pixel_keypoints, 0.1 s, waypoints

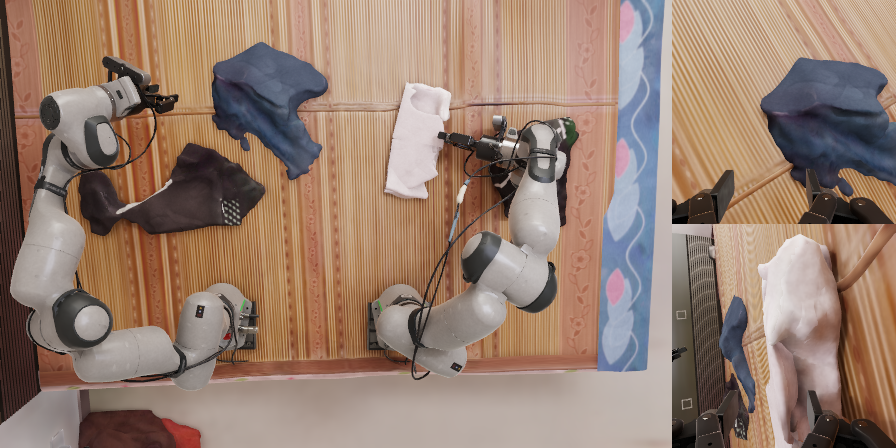R 325 -265 1511, -89 -30 35, 36 2 93, 62. L -458 -352 1333, 41 -35 84, 85 47 -22, 64. Camera 1603, 4 12 -99

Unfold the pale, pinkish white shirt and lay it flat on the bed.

R640383503600365507605371501 L297314500342313500320296499
